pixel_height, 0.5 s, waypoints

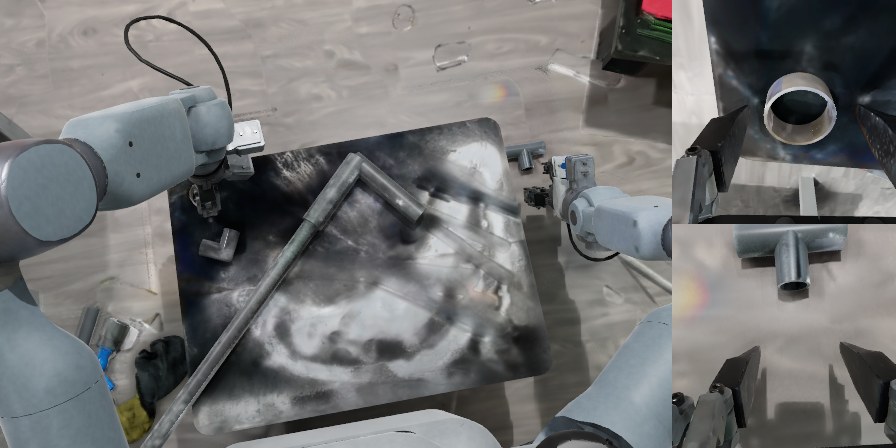R 426 1327 380, -6 91 41, 99 0 13, 55. L -228 1090 302, -17 98 -4, 26 1 -97, 68. Camera 1381, 0 97 22, 100 0 0

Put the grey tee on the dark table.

R540190058500500500501 L203194299500499500499
